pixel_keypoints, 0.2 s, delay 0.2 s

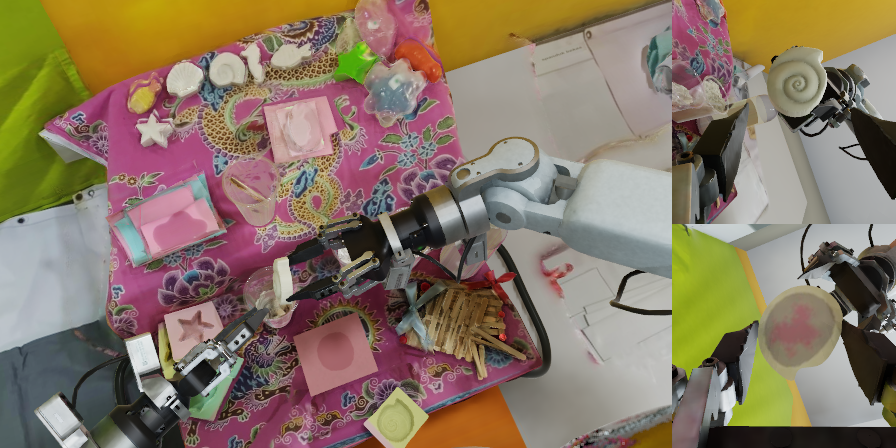R -56 68 812, -92 38 3, 26 69 -67, 52. L -95 107 794, 68 -65 34, 33 -14 -93, 64. Camera 1062, 0 -40 -91

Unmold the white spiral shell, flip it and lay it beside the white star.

R544528494447557488458613497 L345743488427623486413631493
